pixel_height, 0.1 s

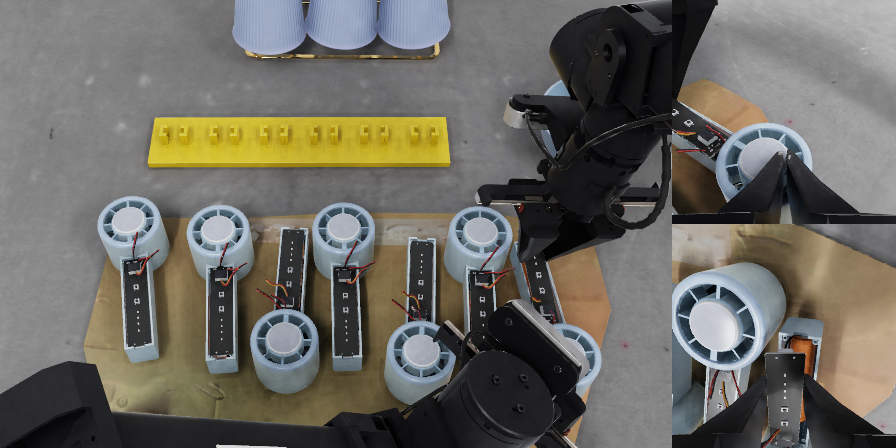R 181 634 390, -22 97 -8, 96 23 15, 20. L 191 631 273, 69 43 57, 64 0 -77, 0. Camera 700, 0 83 55, 100 0 0

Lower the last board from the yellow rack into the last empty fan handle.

R542250065500500499487 L561380055497501505500
